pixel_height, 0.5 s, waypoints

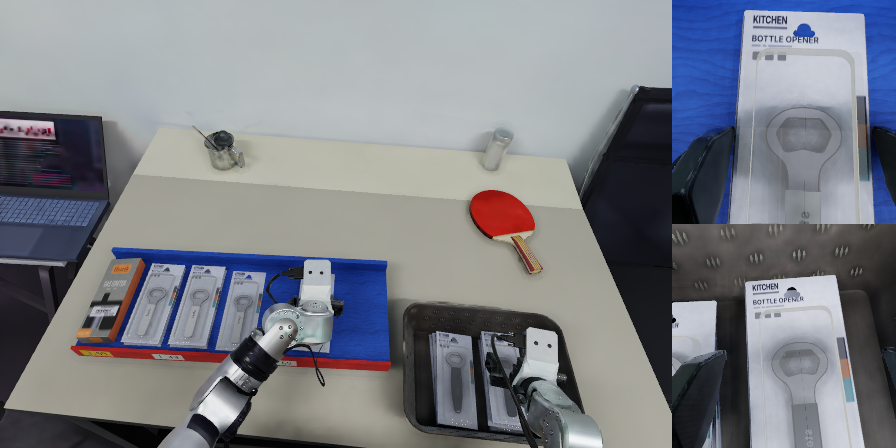R 332 697 256, 14 72 68, 98 -1 -19, 77. L -22 701 367, 1 78 63, 100 3 -5, 67. Camera 774, 2 78 63, 100 -3 0

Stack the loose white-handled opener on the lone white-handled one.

R513361077500500500501 L287289111505500496495
